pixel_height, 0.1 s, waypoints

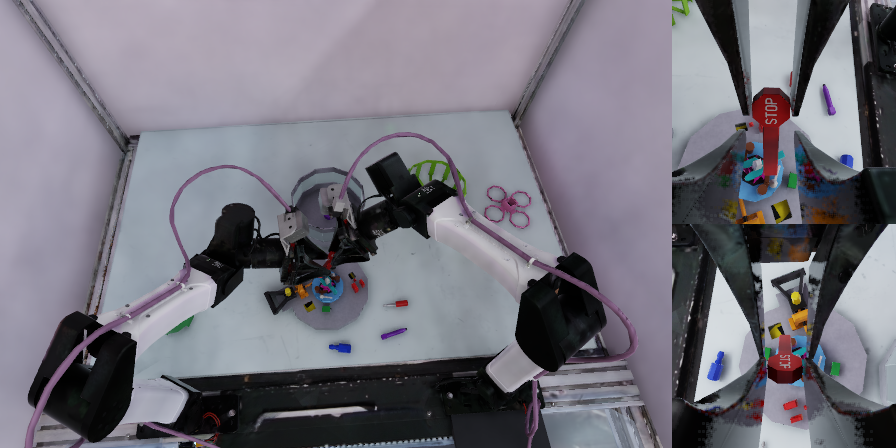R -14 732 345, -85 48 -21, -16 14 98, 23. L -36 758 340, 96 25 13, 18 -16 -97, 33. Camera 923, -1 87 49, 100 1 0

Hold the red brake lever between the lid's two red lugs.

R334254191499500500488 L323262167501501500501
